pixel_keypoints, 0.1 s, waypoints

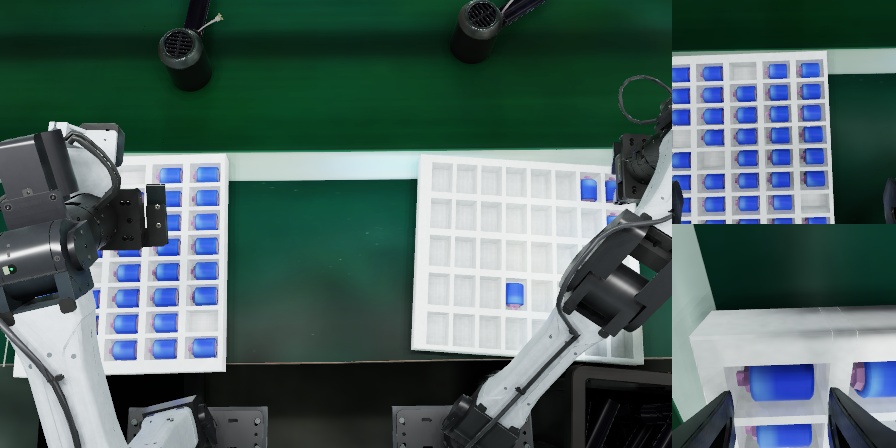R 454 -62 1057, -1 26 97, -6 96 -26, 48. L -258 -23 777, -2 -22 97, 100 0 2, 98. Camera 1060, 0 -26 -97

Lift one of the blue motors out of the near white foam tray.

R819406501781417500784473501
